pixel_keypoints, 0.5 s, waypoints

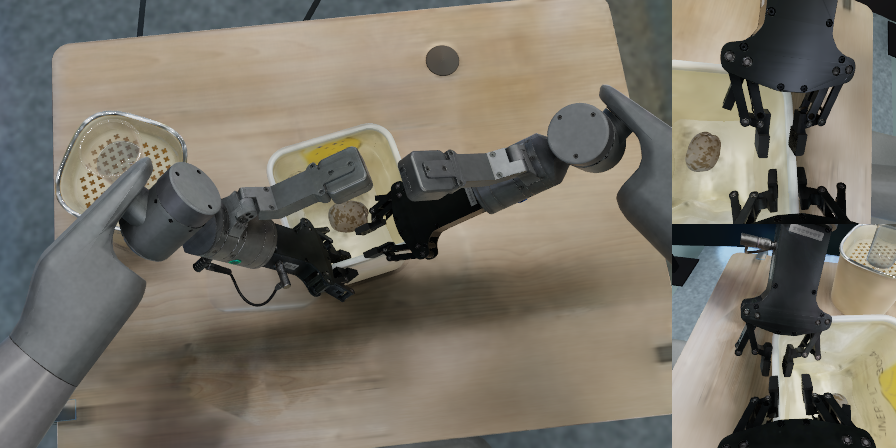R 43 17 943, -80 39 45, -32 -92 23, 21. L 7 48 963, 64 22 74, 33 79 -51, 18. Camera 1074, 0 -28 -96

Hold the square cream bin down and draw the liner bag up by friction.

R634465513551555516539506516 L437520482514563486508542477
